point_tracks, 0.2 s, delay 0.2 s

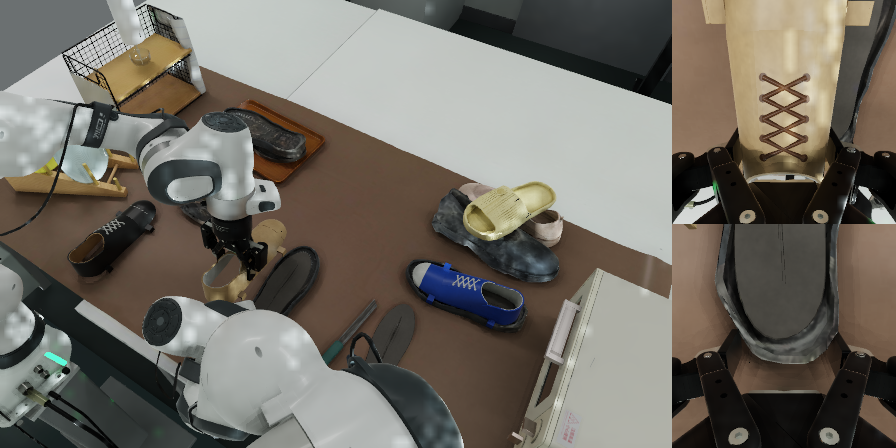R -185 245 1000, 17 29 94, 88 38 -28, 68. L -206 95 988, -8 75 66, 88 36 -30, 71. Camera 965, 1 -60 -80
0: (224.7, 337.0, 0.887)
1: (230.1, 331.7, 1.012)
2: (264.9, 350.7, 0.988)
10: (232.7, 226.4, 0.909)
11: (254.6, 278.4, 0.974)
12: (218.5, 261.4, 1.002)

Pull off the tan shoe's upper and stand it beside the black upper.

0: (224.7, 336.9, 0.887)
1: (237.4, 335.7, 1.007)
2: (257.2, 346.4, 0.993)
10: (223.2, 222.2, 0.908)
11: (236.4, 270.2, 0.981)
12: (216.3, 260.2, 0.996)
